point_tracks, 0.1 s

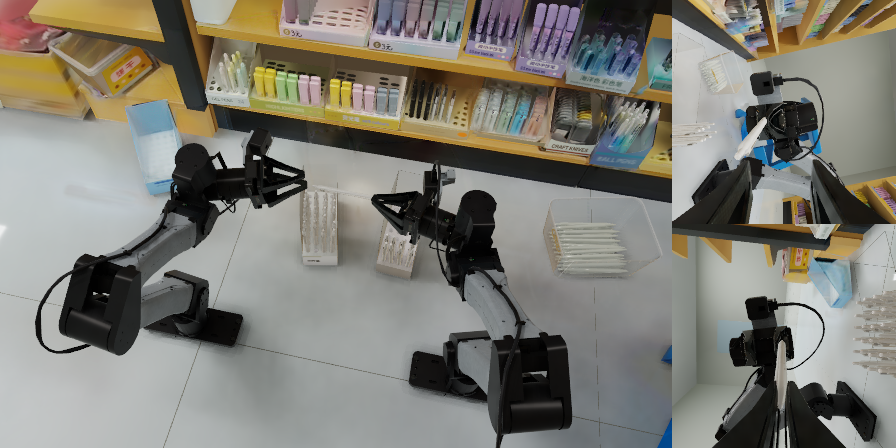R 80 -42 1030, -88 -38 27, 7 46 89, 8. L -68 -80 1026, 100 -6 -3, -5 -36 -93, 39. Camera 1100, 0 -54 -84
0: (441.3, 226.5, 0.998)
1: (379.8, 197.3, 1.018)
2: (379.8, 204.8, 1.042)
10: (232.7, 184.0, 1.029)
11: (296.5, 172.6, 0.999)
12: (300.0, 186.8, 1.054)

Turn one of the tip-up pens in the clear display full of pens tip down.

0: (442.6, 222.4, 0.984)
1: (380.3, 192.7, 0.998)
2: (379.9, 197.3, 1.017)
10: (233.0, 184.2, 1.029)
11: (296.9, 172.6, 0.999)
12: (300.4, 186.9, 1.054)
